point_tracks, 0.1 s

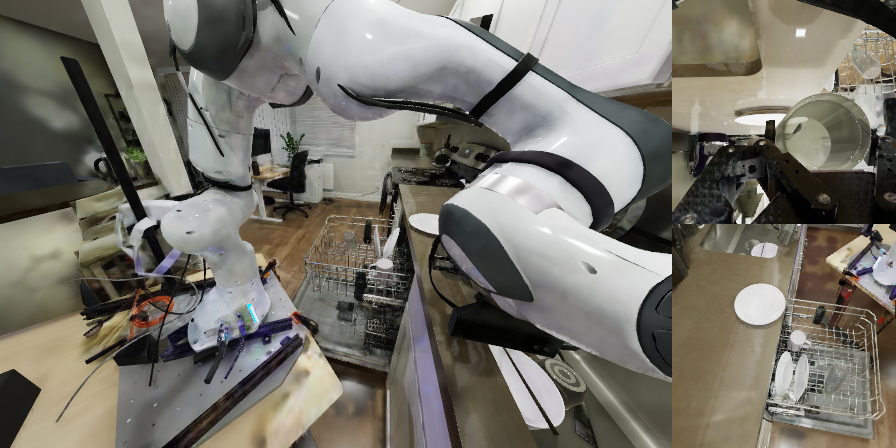R 273 92 439, 19 11 98, -97 -12 20, 69. Camera 362, 1 -89 -45
0: (482.4, 270.0, 0.322)
1: (474.0, 266.6, 0.430)
2: (432.4, 260.4, 0.447)

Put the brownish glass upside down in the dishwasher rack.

0: (463.0, 253.1, 0.348)
1: (450.5, 257.5, 0.459)
2: (429.1, 254.5, 0.468)
